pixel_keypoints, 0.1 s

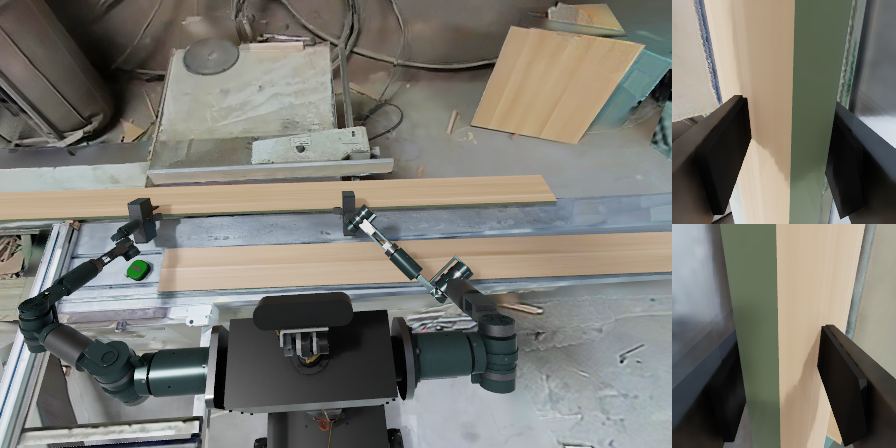R 43 -73 1497, -3 -30 95, -3 -95 -30, 33. L -708 -47 1485, -3 -30 95, 3 95 30, 33. Camera 1328, 0 -47 -88

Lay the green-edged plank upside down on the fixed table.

R513485500511480499511466502 L307496501323490499321476502
